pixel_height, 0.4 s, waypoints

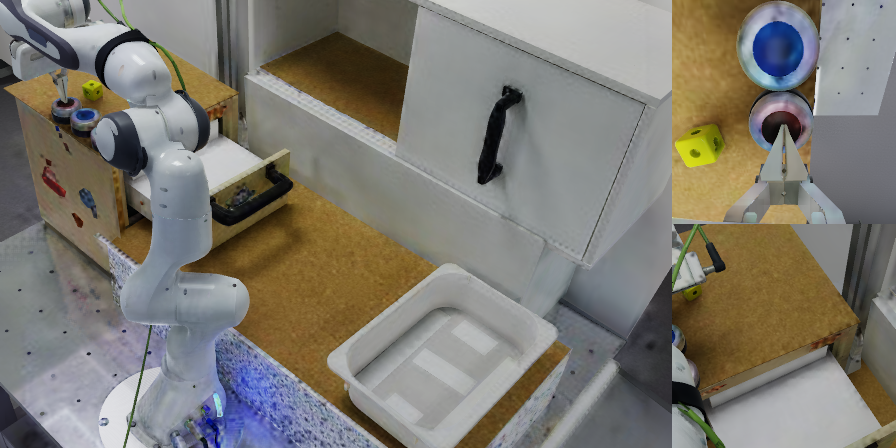R -581 984 1542, -1 100 -1, -65 -2 -76, 0. Camera 1267, 4 66 75, 100 -6 0

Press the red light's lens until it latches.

R067106259501502499500
